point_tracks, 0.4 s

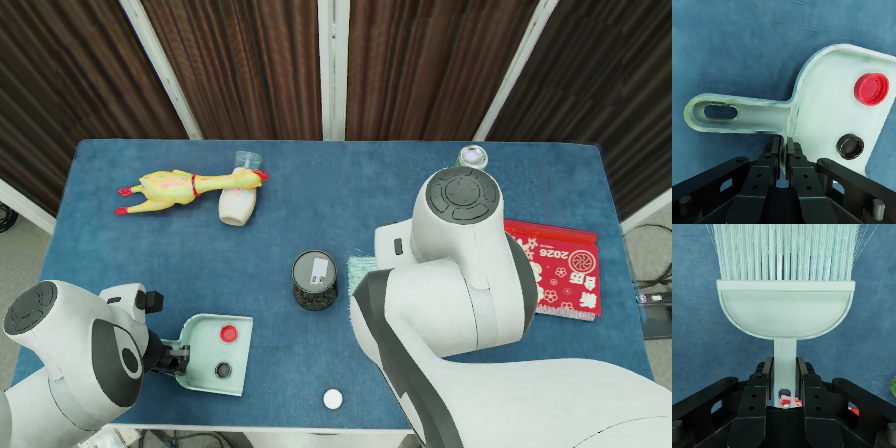R 156 93 747, 11 37 92, -4 -93 38, 19. L -279 250 811, 21 48 85, 97 -19 -14, 5. Camera 873, -1 -38 -93
0: (440.7, 259.3, 0.636)
1: (434.8, 293.9, 0.740)
2: (431.9, 270.1, 0.754)
10: (135.4, 351.2, 0.708)
11: (182.0, 367.1, 0.809)
12: (168.9, 369.2, 0.812)

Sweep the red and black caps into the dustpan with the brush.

0: (480.6, 289.2, 0.637)
1: (463.9, 313.9, 0.744)
2: (463.9, 301.4, 0.752)
10: (135.7, 351.0, 0.709)
11: (181.1, 367.3, 0.809)
12: (170.4, 369.0, 0.812)
